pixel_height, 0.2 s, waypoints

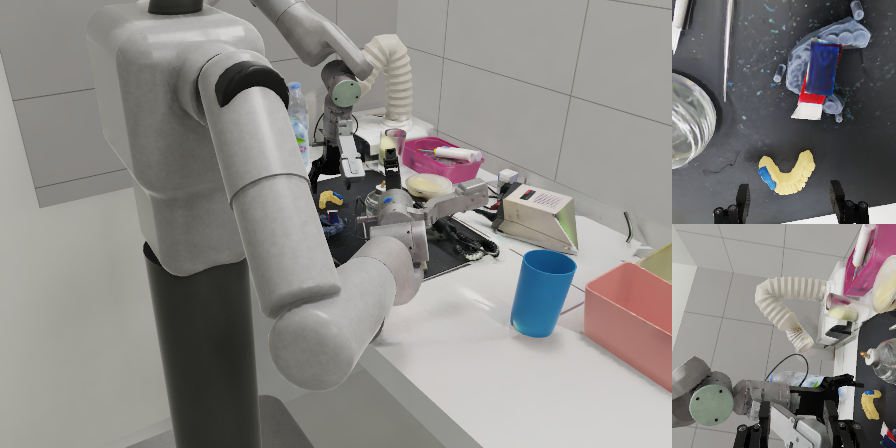R 104 444 1032, 5 -4 100, 17 98 3, 45. L -9 577 1245, -7 97 25, -96 0 -28, 69. Camera 638, 0 48 88, 100 0 0

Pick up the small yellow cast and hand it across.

R393168194500501501501 L331183061500498500501
